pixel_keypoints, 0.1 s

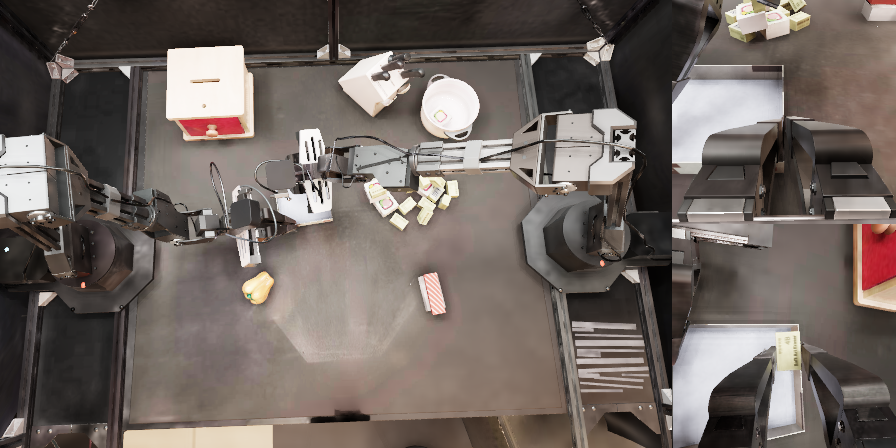R -97 -95 905, -63 1 78, -16 -98 -11, 19. L -90 1 911, 89 -4 45, 15 96 -22, 1. Camera 917, 0 -22 -98

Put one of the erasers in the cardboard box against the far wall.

R486420505450438503448419505 L396505500456506501455496500
